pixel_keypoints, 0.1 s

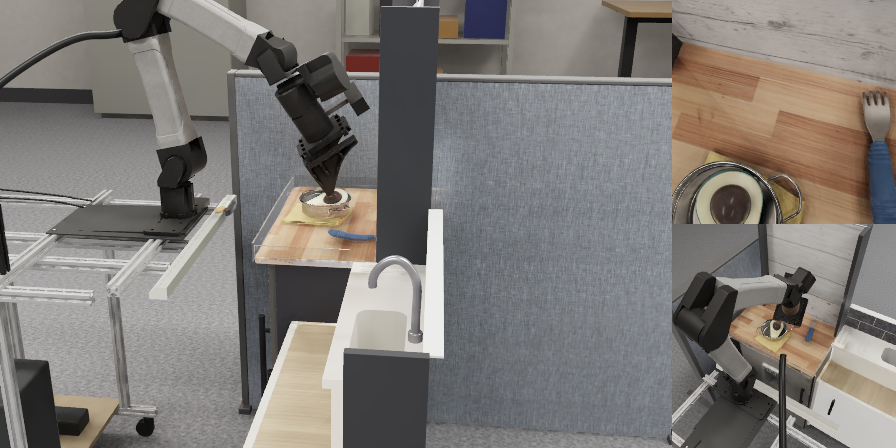R -19 -73 1441, 51 72 47, 16 45 -88, 48. Camera 513, 0 -94 -35

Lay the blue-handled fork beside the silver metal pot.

R456366494490433492495453495
